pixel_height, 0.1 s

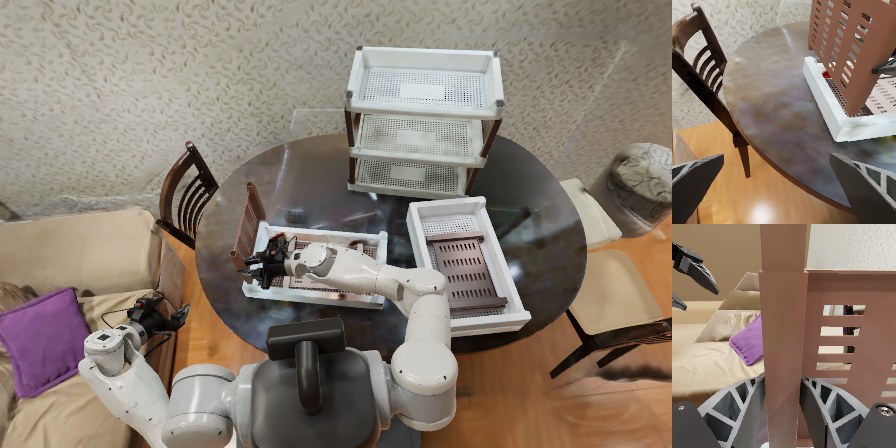R -303 1072 574, -95 30 9, 8 -4 100, 22. L -488 1058 453, 25 59 77, 96 -3 -30, 80. Camera 1256, -2 82 57, 100 2 0

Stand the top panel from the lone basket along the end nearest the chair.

R240272181495503504478
